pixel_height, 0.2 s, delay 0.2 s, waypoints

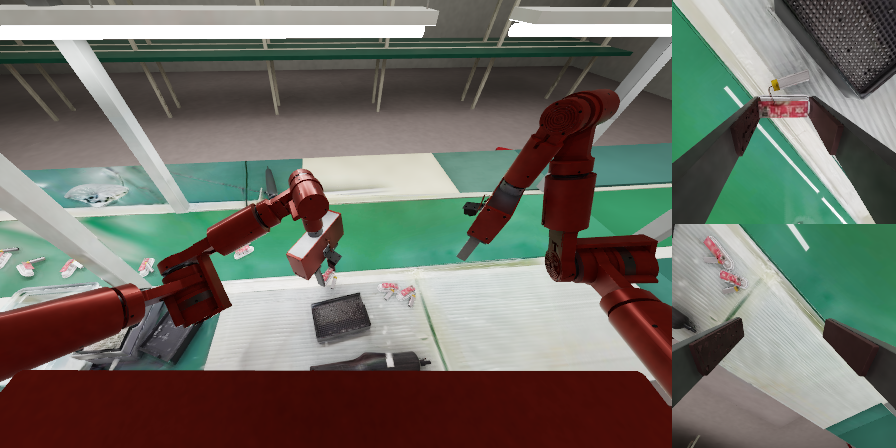R 329 438 339, -1 100 0, 66 0 75, 82. L -21 565 327, 13 99 -8, -52 0 -86, 47. Base. Head 0 48. Camera 612, 1 74 68, 100 -1 0

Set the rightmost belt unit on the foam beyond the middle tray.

R470244174501500500499 L328276047500498500486 B500500500 E500499
